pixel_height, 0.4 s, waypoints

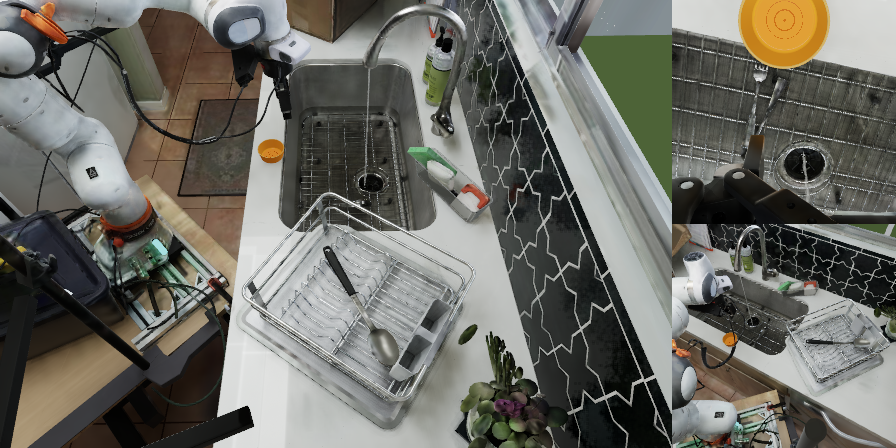R -138 756 900, 5 100 -2, -21 3 98, 87. Camera 1127, 0 82 57, 100 0 0

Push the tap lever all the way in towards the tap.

R324120362503512506500
